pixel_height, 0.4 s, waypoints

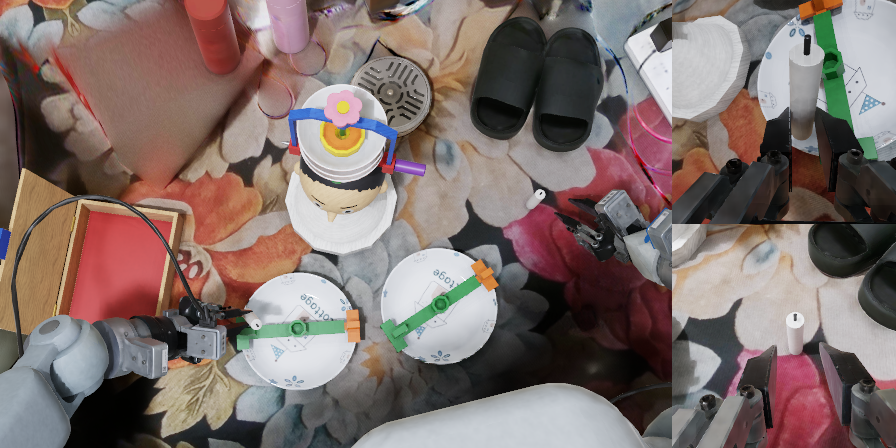R 351 1328 311, -49 71 51, 72 0 69, 30. L -131 1314 145, 67 70 25, -2 35 -94, 15. Camera 1436, 0 98 21, 100 0 0

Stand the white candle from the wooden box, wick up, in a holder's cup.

R566206105500501500501 L285326117470462462485
